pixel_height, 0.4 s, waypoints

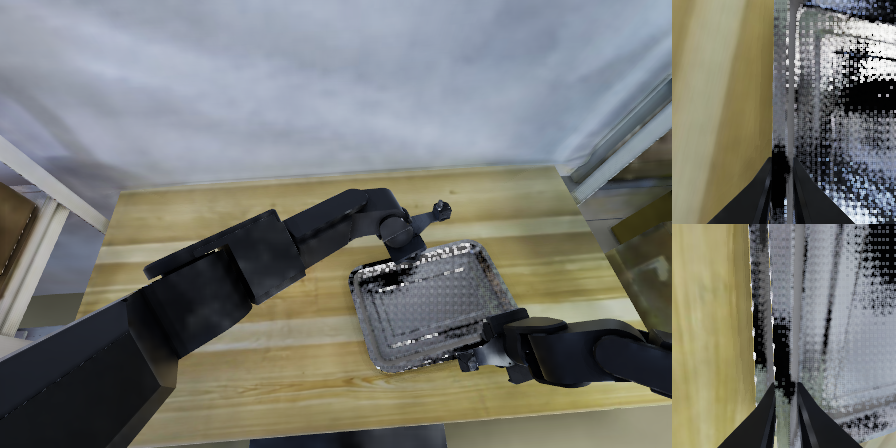R 276 589 90, -8 97 24, -24 -25 94, 15. L 157 588 258, 46 88 -11, 24 -25 -94, 15. Base. Camera 647, -1 87 50, 100 1 0

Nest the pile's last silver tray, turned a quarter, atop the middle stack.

R493345050500506499485 L419259053499505500485 B500500500
